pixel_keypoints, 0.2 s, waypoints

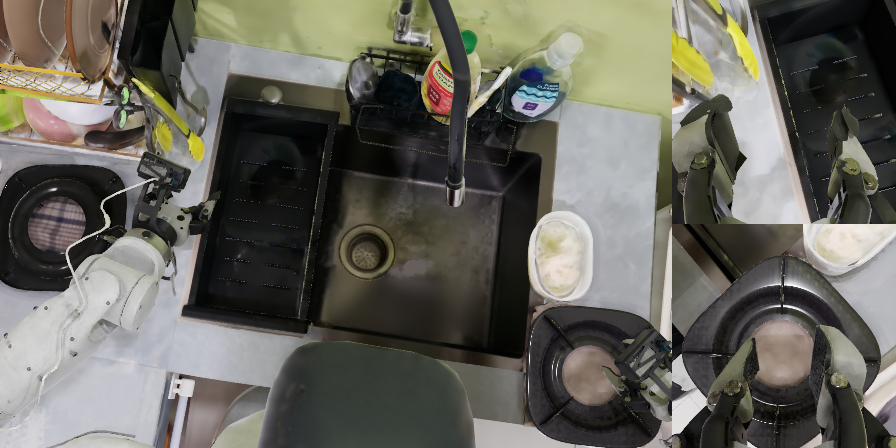R 424 208 1012, -45 -29 84, 74 -66 17, 40. L -233 -57 1091, 28 -62 74, 93 37 -4, 66. Camera 1166, 0 -23 -97

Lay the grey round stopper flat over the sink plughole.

R841746514756693495780655495 L361501517417438498380409499
